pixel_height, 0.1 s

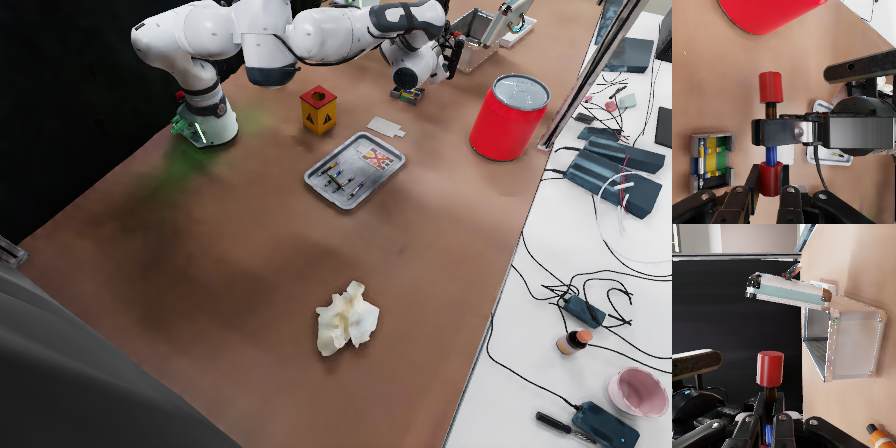R 358 624 1169, 50 11 86, -6 99 -9, 9. L 327 619 1193, -21 71 -67, -36 -70 -62, 19. Camera 868, 0 83 56, 100 0 0

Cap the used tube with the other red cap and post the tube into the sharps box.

R446033243500500500491 L441028249500500500482
